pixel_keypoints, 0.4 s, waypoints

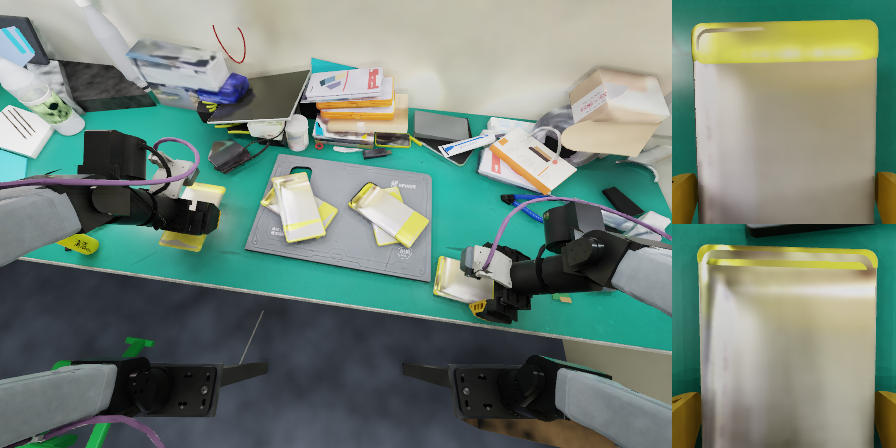R 283 120 537, -40 29 87, 27 -87 41, 84. L -301 -21 555, 7 3 100, 98 17 -8, 84. Camera 552, 0 -43 -90

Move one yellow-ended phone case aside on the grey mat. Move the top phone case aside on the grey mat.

R702577498638621503641556493 L312477500377491501336480499
